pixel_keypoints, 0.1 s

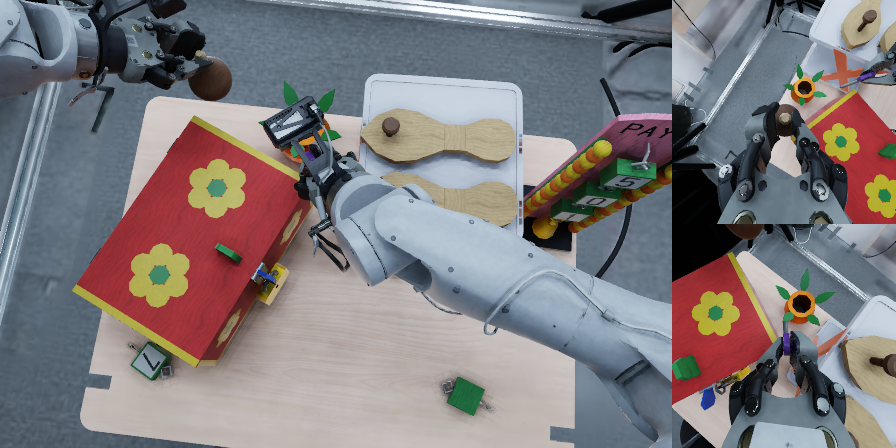R -35 -89 784, -38 -41 83, 84 -53 13, 9. L -184 -225 742, 70 -14 70, 40 89 -22, 15. Camera 943, 0 -24 -97

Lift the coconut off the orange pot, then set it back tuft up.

R499419525468386528479377526 L278243500368264501362243497
